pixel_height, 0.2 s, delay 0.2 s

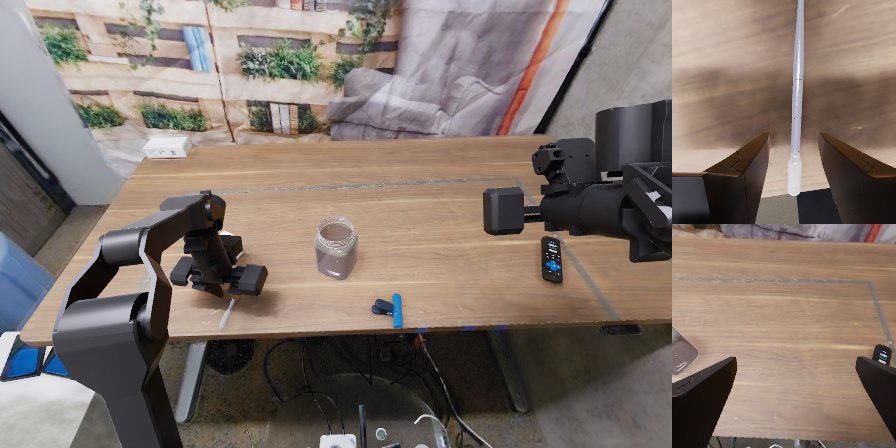R 283 337 360, -5 65 76, 100 -1 7, 86. L -246 594 364, 1 100 -3, 99 -1 -16, 33. Camera 626, -1 72 70, 100 2 0

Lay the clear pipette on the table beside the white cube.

R523206289500500500500 L230297023499500500500
